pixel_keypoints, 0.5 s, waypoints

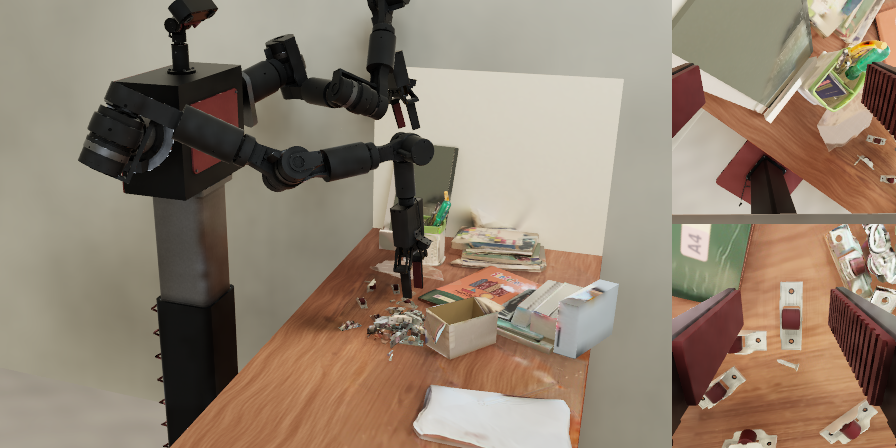R 186 155 1938, 10 94 33, -52 33 -78, 51. L 206 -268 2246, 28 93 26, 34 16 -93, 86. Camera 860, 0 -94 -34

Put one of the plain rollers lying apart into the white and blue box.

R572546506580607503570620509 L562296500
